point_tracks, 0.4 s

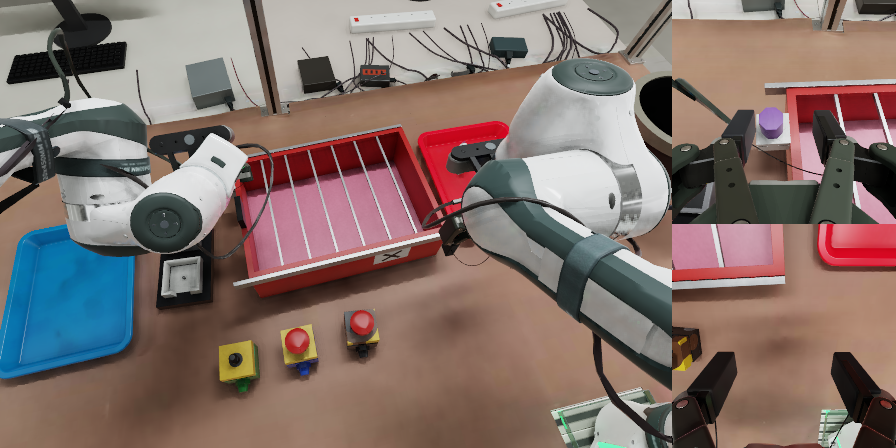R 247 39 659, 1 49 87, 98 -18 9, 82. L -231 -107 738, -13 -30 95, 98 -19 7, 50. Camera 790, -1 -48 -88
0: (497.5, 211.1, 0.554)
1: (445.6, 250.7, 0.654)
2: (498.9, 240.0, 0.663)
10: (210.4, 182.6, 0.624)
11: (239.5, 168.1, 0.740)
12: (204.7, 174.2, 0.735)

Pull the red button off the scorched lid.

0: (497.5, 211.3, 0.554)
1: (445.4, 250.8, 0.654)
2: (499.0, 240.1, 0.663)
10: (222.5, 208.6, 0.582)
11: (249.8, 186.9, 0.697)
12: (212.8, 192.9, 0.690)
